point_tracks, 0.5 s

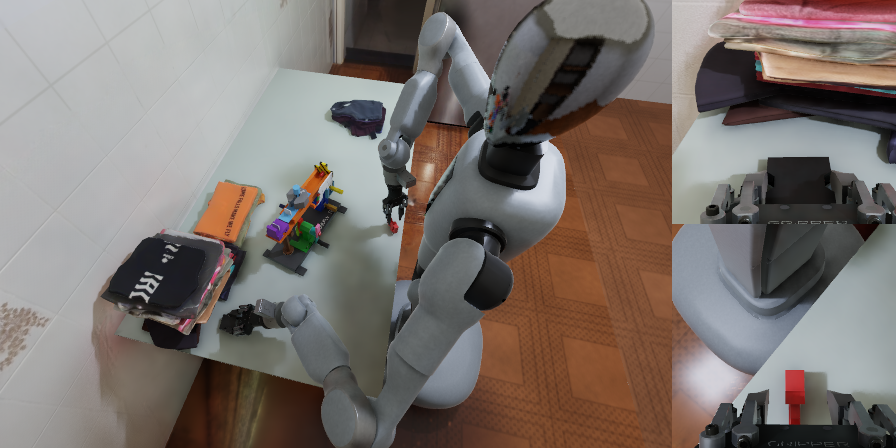R 225 -13 1193, 11 74 67, -90 36 -24, 44. L -361 324 1027, -86 23 45, 8 -82 57, 48. Camera 1041, 0 -57 -82
0: (395.2, 195.6, 1.113)
1: (402.0, 217.7, 1.200)
2: (387.6, 223.7, 1.185)
10: (253.2, 318.9, 0.973)
11: (229.0, 312.3, 1.047)
12: (223.3, 332.8, 1.008)

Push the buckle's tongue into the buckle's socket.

0: (396.4, 202.1, 1.127)
1: (403.1, 223.4, 1.214)
2: (388.9, 229.5, 1.199)
10: (253.2, 318.9, 0.973)
11: (227.2, 318.7, 1.034)
12: (225.1, 326.1, 1.020)
